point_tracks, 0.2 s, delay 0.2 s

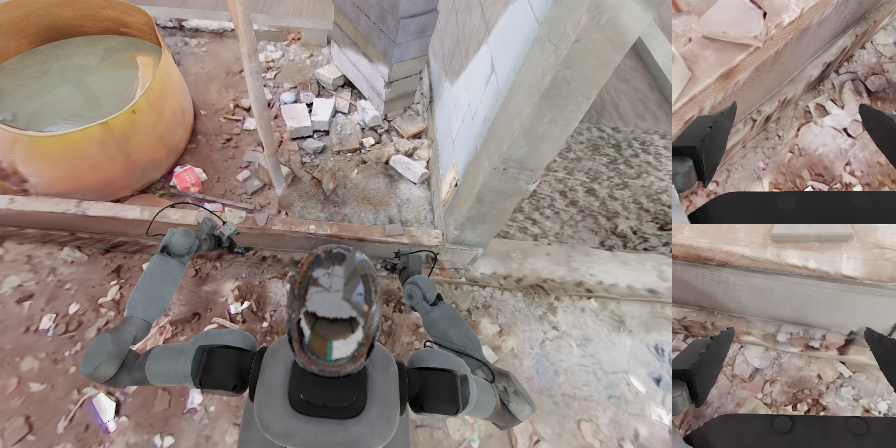R 231 131 1310, -7 -24 97, 100 -4 6, 92. L -343 65 1304, 44 3 90, 68 64 -36, 88. Camera 1540, 2 -52 -85
0: (404.5, 269.7, 1.194)
1: (381.8, 258.7, 1.307)
2: (410.7, 257.5, 1.313)
10: (222.9, 241.5, 1.196)
11: (254.5, 250.4, 1.284)
12: (237.9, 231.9, 1.323)

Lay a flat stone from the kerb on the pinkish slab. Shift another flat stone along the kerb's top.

0: (405.9, 248.9, 1.189)
1: (383.0, 243.3, 1.304)
2: (411.9, 241.5, 1.311)
10: (216.6, 222.3, 1.204)
11: (245.0, 240.0, 1.286)
12: (234.0, 219.1, 1.332)
